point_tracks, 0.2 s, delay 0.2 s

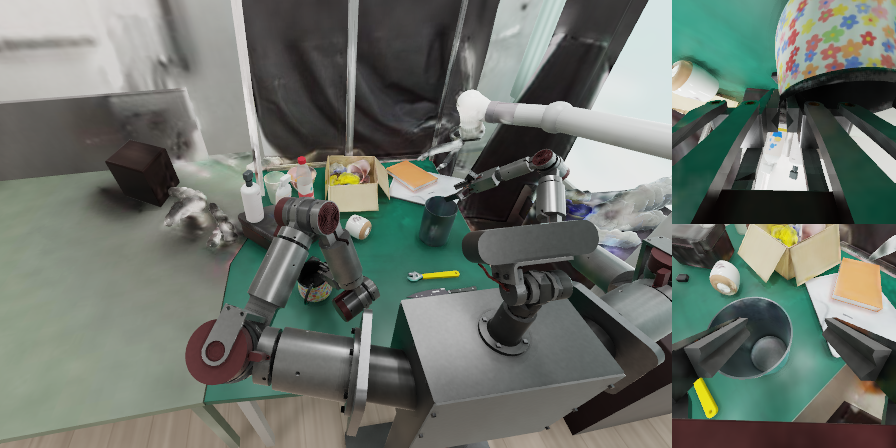R 455 -121 1275, -56 23 80, 59 -56 58, 81. L -43 153 1136, -37 -4 93, -81 50 -30, 6. Camera 1004, -1 -72 -69
0: (477.1, 183.6, 1.179)
1: (444.8, 200.2, 1.245)
2: (454.6, 187.4, 1.304)
10: (336.4, 272.9, 1.025)
11: (320.8, 268.9, 1.132)
12: (326.9, 264.9, 1.140)

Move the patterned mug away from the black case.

0: (476.7, 184.0, 1.179)
1: (444.4, 200.7, 1.245)
2: (454.2, 187.7, 1.304)
10: (337.1, 273.6, 1.029)
11: (321.8, 269.6, 1.136)
12: (326.5, 266.7, 1.143)
